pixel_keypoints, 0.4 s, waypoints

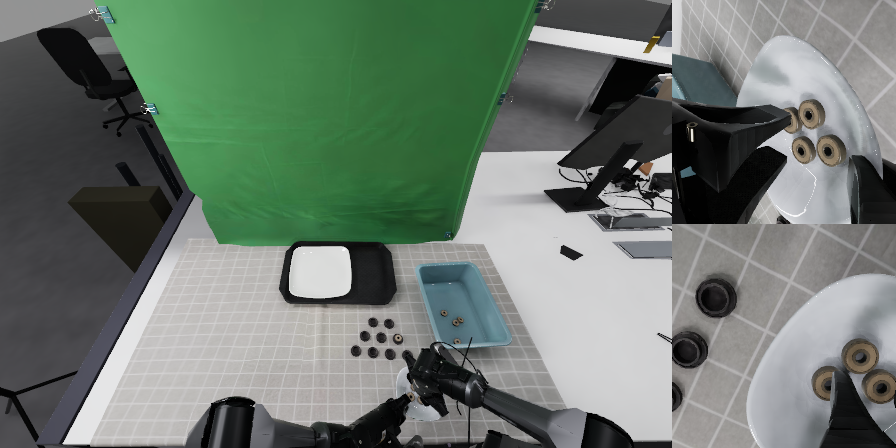R 230 434 729, 18 64 75, 44 63 -64, 29. L 170 471 710, 64 17 75, -54 79 28, 3. Camera 923, -2 -69 -72

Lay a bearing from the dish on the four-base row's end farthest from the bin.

R594730521585733515595756523 L541800500564777498568770501
